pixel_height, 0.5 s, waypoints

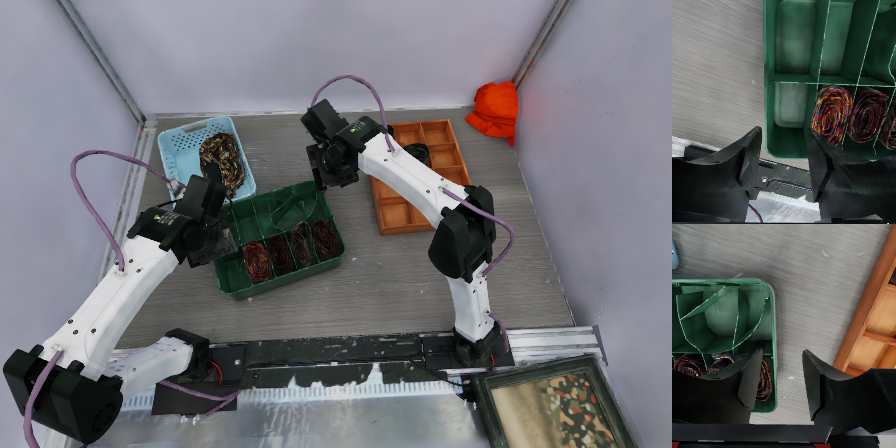R -5 723 483, -19 89 42, 94 4 33, 45. L -256 731 307, -15 90 41, 92 -2 39, 46. Camera 873, 1 89 46, 100 -1 0

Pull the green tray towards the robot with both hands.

R328198112486499490491 L213261116486505498491
